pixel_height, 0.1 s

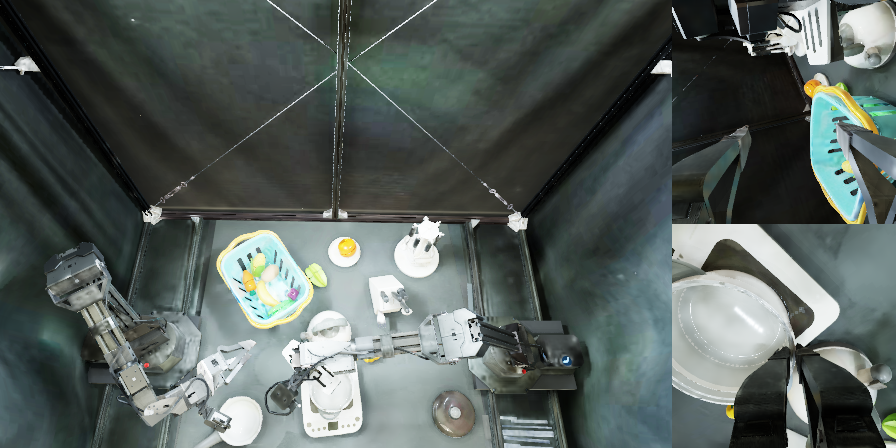R -24 1154 164, 5 100 -3, -76 5 65, 2. L -172 989 185, 78 31 54, -26 95 -16, 67. Camera 1247, 2 89 45, 100 -2 0

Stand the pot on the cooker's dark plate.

R314372093500500502498 L249350258500500500501
